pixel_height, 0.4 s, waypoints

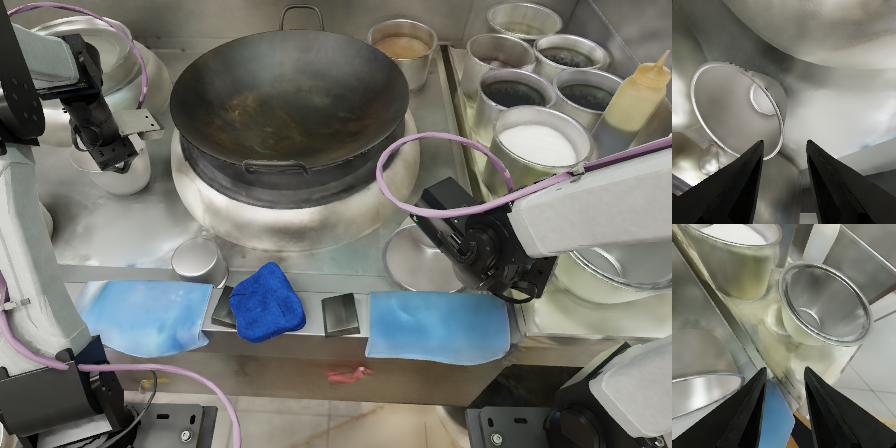R 271 485 323, 63 62 47, 73 -27 -63, 38. L -423 535 579, -20 95 26, 60 33 -73, 43. Camera 667, 0 79 62, 100 0 0

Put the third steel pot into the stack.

R489244179477429450505 L116159133500500500501
